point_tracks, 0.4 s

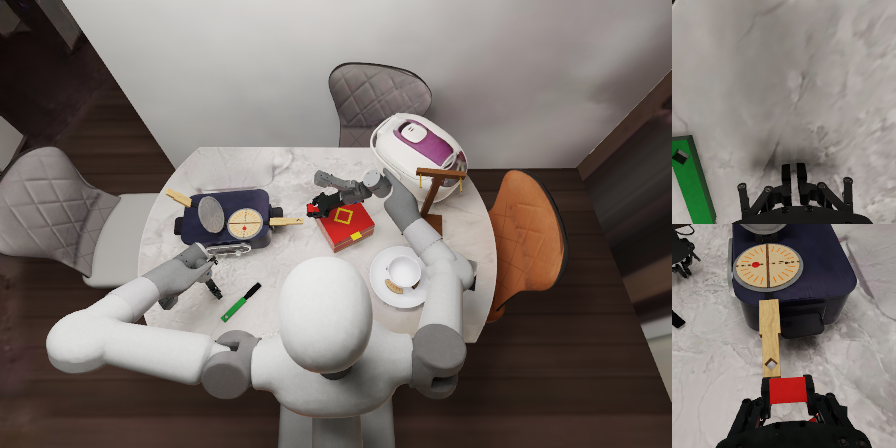R -84 -49 1217, -83 28 48, -3 -88 47, 30. L -423 230 1224, -5 53 85, -72 -61 34, 6. Camera 1202, -1 -47 -88
0: (340.8, 198.7, 1.159)
1: (311.5, 216.1, 1.205)
2: (311.5, 203.6, 1.228)
10: (204.4, 276.7, 1.122)
11: (211.4, 288.0, 1.228)
12: (215.9, 293.1, 1.220)

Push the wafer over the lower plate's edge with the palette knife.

0: (340.8, 198.7, 1.159)
1: (311.5, 214.6, 1.208)
2: (311.5, 205.0, 1.225)
10: (207.5, 277.3, 1.079)
11: (212.6, 286.4, 1.190)
12: (221.7, 296.2, 1.174)
